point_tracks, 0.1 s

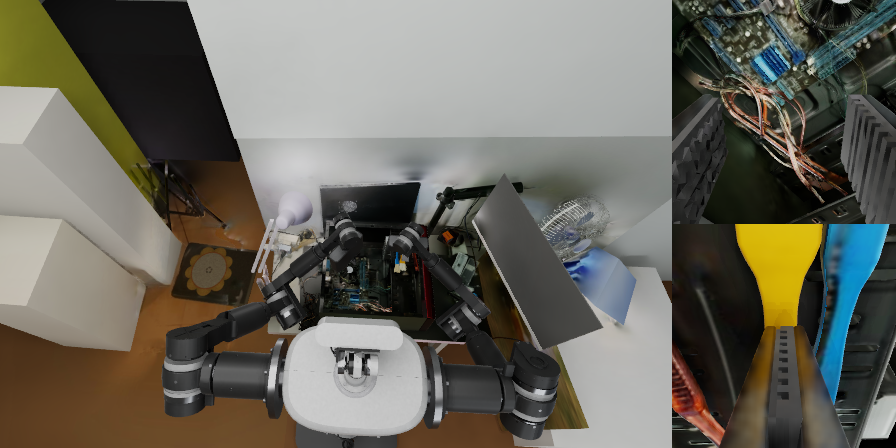R 271 113 1452, 2 34 94, -100 -6 4, 0. L 50 158 1359, 11 59 80, 66 -65 39, 40. Camera 1492, -1 -52 -85
0: (407.6, 243.3, 1.339)
1: (405.0, 252.0, 1.452)
2: (400.1, 251.6, 1.453)
10: (346.3, 248.5, 1.263)
11: (354.2, 260.0, 1.370)
12: (344.0, 270.9, 1.347)

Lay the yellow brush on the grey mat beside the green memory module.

0: (407.3, 243.6, 1.342)
1: (404.9, 252.3, 1.454)
2: (400.0, 252.0, 1.455)
10: (346.3, 248.5, 1.263)
11: (354.2, 260.0, 1.370)
12: (344.1, 270.9, 1.347)
